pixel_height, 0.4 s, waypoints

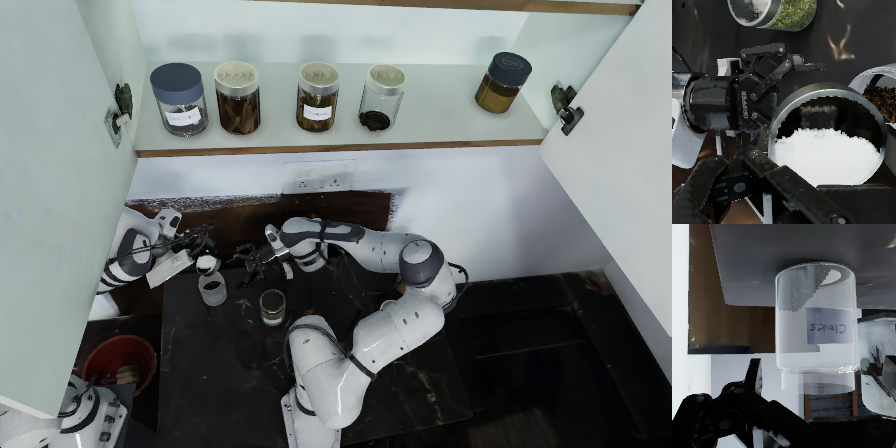R -197 1188 609, -84 40 -36, 40 1 -92, 87. L -247 1068 585, 56 82 13, -76 57 -30, 77. Camera 1277, 10 81 58, 99 -12 0

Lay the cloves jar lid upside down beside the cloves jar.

R233266151497512516501 L210256232510507464483
